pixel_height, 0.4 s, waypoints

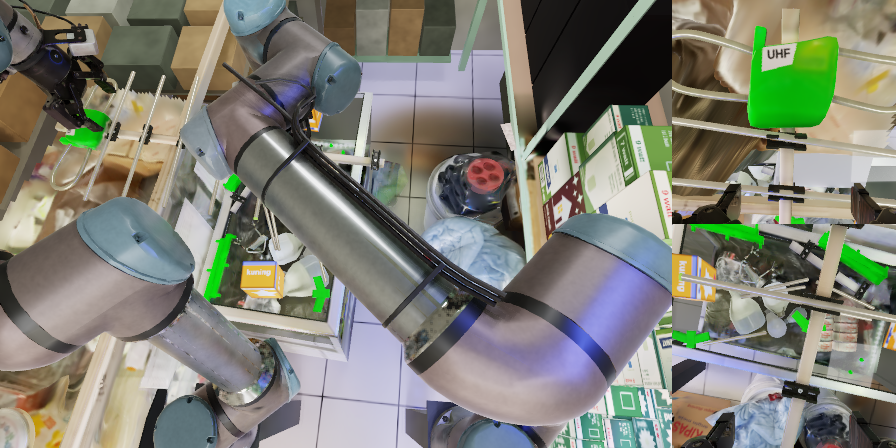R -93 649 460, 11 99 5, -7 -4 100, 88. L -505 629 531, 22 97 2, 11 -5 99, 87. Camera 984, -6 92 39, 100 6 0

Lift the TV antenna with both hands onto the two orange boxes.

R280133324500521505500 L102115353500500498501
